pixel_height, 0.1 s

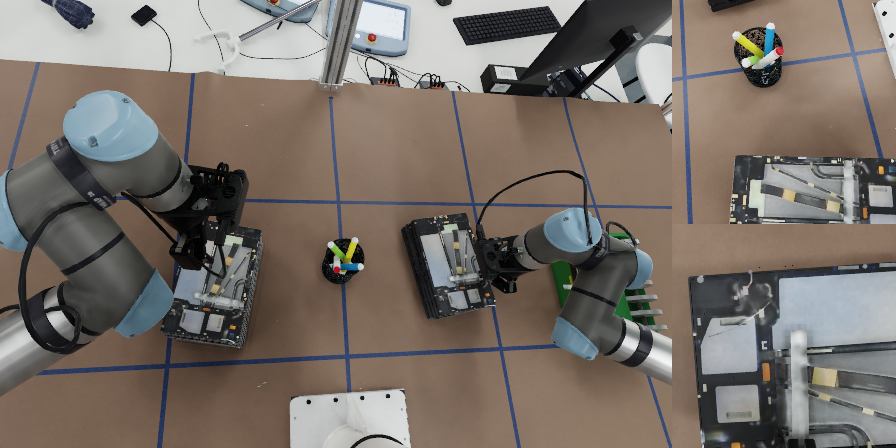R 513 879 253, 0 100 1, -15 -1 99, 8. L -94 681 238, 26 97 -4, -13 -1 -99, 88. Camera 980, 16 92 37, 99 -17 0

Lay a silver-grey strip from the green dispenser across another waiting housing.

R484274095500500499516 L216237299
